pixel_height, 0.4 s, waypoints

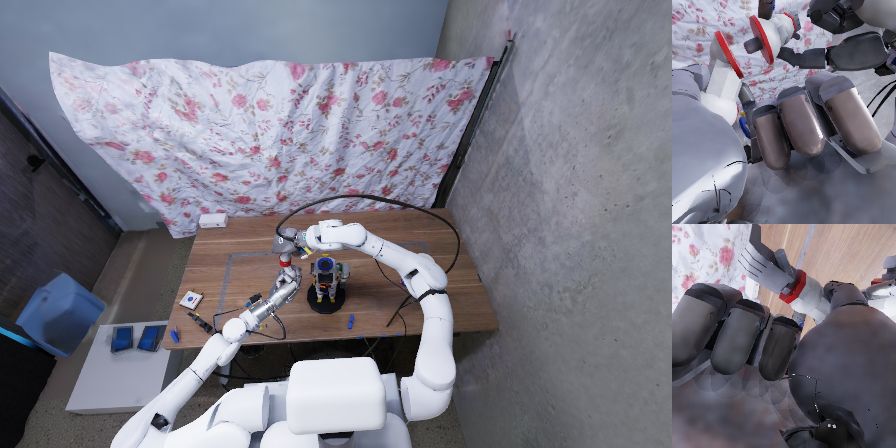R -171 894 628, 0 88 48, 93 18 -32, 25, tips -44 -138 235, -45 -175 240, -20 -140 138, -1 -142 133, 16 -149 128. L -178 961 594, -18 -15 97, 92 -37 11, 27, tips -84 144 212, -85 186 218, -43 152 124, -25 150 119, -8 162 111. Camera 1284, 1 76 65, 100 -1 0

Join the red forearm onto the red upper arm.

R288252381500499499475t500500500 L287269323500500500473t500500500m500500500
